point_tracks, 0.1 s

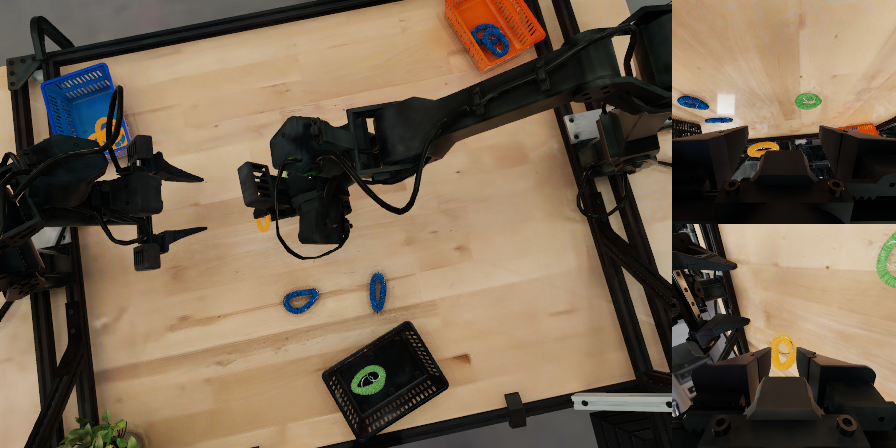R -100 -16 623, -70 39 60, 67 6 74, 22. L -206 -29 634, 78 -3 63, -10 -99 9, 66. Camera 714, -1 -16 -99
0: (323.3, 175.3, 0.551)
1: (254.9, 211.9, 0.607)
2: (277.8, 214.2, 0.639)
10: (105.4, 204.1, 0.558)
11: (193.9, 175.6, 0.638)
12: (198.4, 233.4, 0.630)

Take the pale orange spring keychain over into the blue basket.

0: (308.2, 164.2, 0.560)
1: (244.8, 205.0, 0.615)
2: (255.1, 205.4, 0.631)
10: (125.8, 221.0, 0.565)
11: (211.6, 184.9, 0.635)
12: (220.9, 242.8, 0.623)
